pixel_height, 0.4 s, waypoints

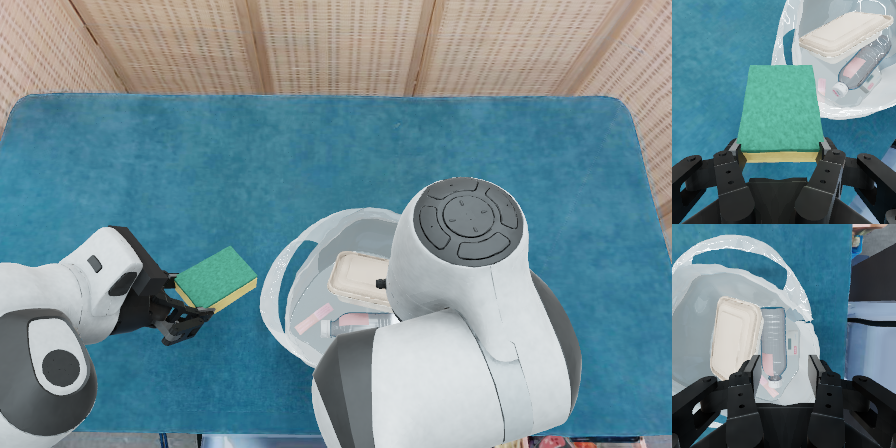R 104 597 115, 6 100 0, -2 0 -100, 42. L -204 647 154, 42 87 26, 68 -12 -72, 57. Camera 848, 0 92 38, 100 -1 0

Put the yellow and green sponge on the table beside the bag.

R309309188494497498499 L179314081527537480460
